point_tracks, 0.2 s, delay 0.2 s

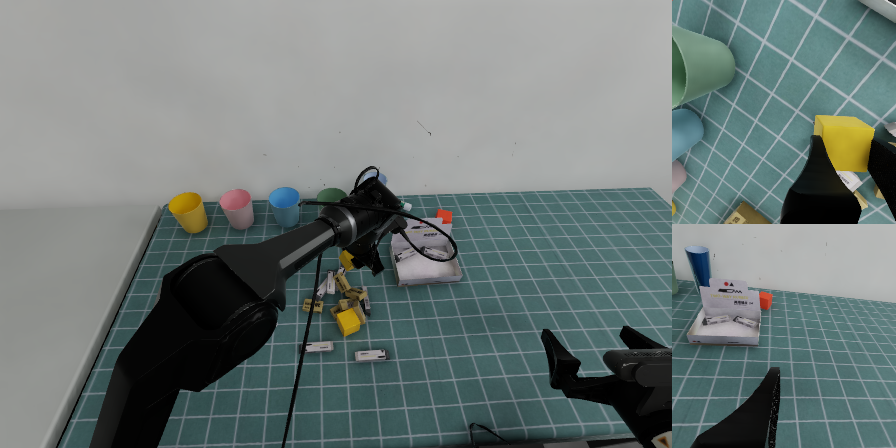R 360 162 429, 7 -47 88, 99 -8 -12, 100. L 36 65 644, -9 45 89, 54 78 -33, 36. Camera 603, 1 -66 -75
0: (664.9, 427.9, 0.323)
1: (544.2, 339.8, 0.436)
2: (635.9, 336.7, 0.422)
10: (362.4, 230.4, 0.537)
11: (360.5, 265.3, 0.635)
12: (345.9, 243.9, 0.653)

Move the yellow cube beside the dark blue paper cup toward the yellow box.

0: (665.0, 427.8, 0.323)
1: (544.2, 339.7, 0.436)
2: (636.1, 336.6, 0.422)
10: (332.3, 217.7, 0.529)
11: (337.1, 255.4, 0.625)
12: (325.4, 238.8, 0.643)
